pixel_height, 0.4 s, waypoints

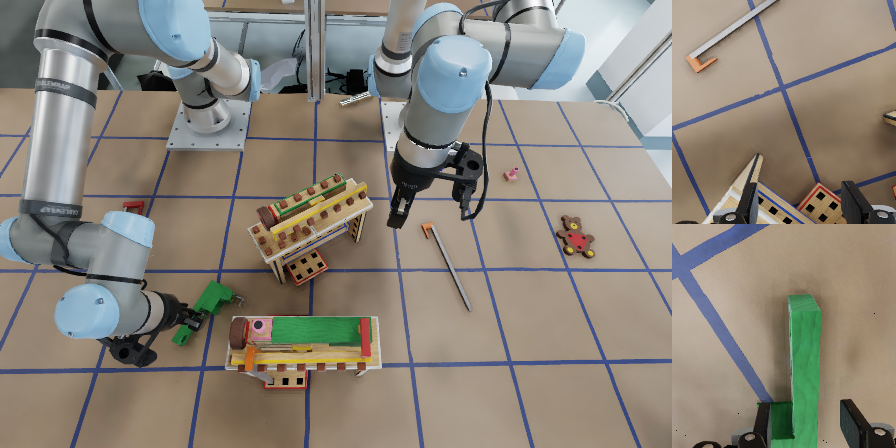R -308 767 190, 10 97 24, -92 0 40, 50. L 143 520 331, 0 100 1, -32 1 -95, 59. Camera 809, 4 87 50, 100 -4 0

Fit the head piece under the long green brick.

R195312032501500500500 L397211288500500500499
